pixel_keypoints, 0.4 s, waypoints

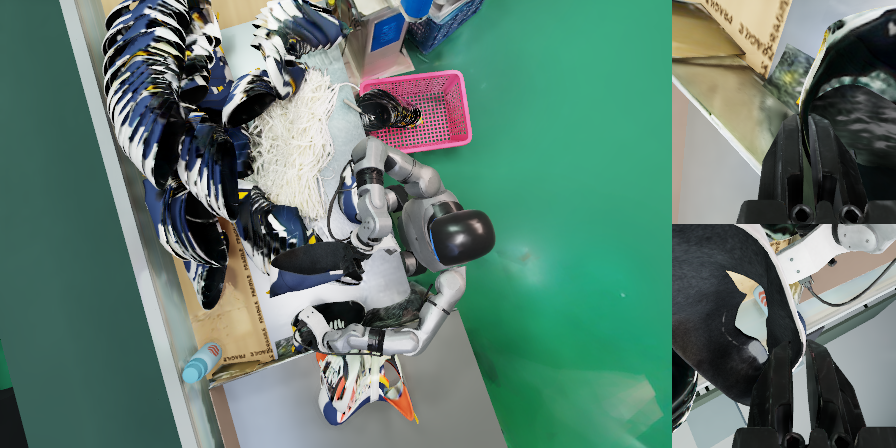R 21 110 983, -40 64 66, 36 77 -53, 8. L -97 349 1208, -64 21 74, 57 -52 64, 5. Camera 1322, 0 -4 -100

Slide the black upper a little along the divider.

R530522500507562498510572503 L495671498472667496469673501
